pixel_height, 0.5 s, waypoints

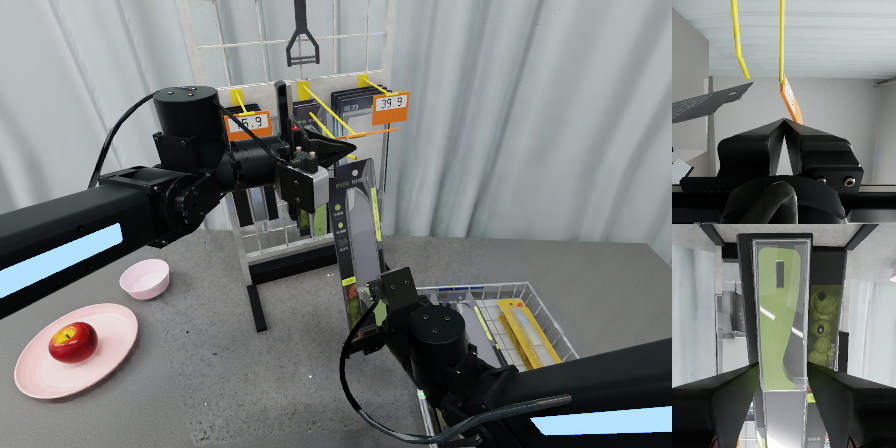R 59 447 378, -34 26 90, -93 3 -36, 41. L 12 193 417, 93 2 36, 1 -100 2, 0. Camera 709, -1 60 80, 100 1 0

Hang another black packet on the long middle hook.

R375296274503501504459 L347147517
